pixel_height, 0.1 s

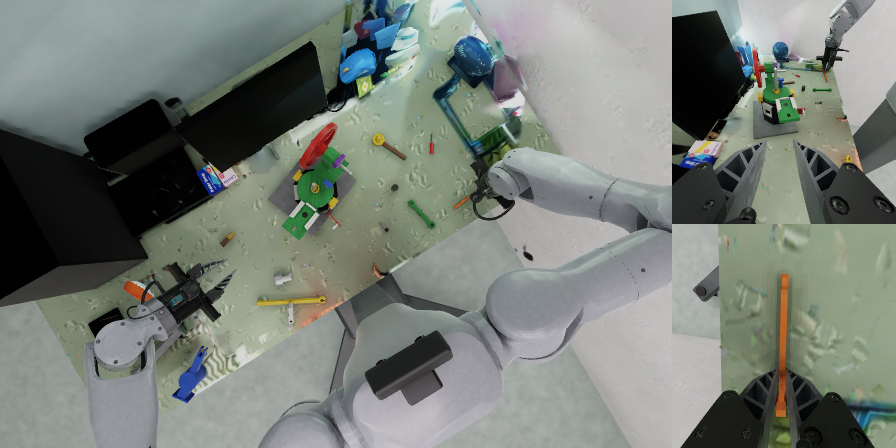R 398 1137 148, 2 100 2, -60 0 80, 5. L -231 907 -55, 61 58 54, 67 0 -75, 27. Camera 1154, 0 100 4, 100 0 0

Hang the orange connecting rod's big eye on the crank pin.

R487186065500500500495 L227268247500500500499
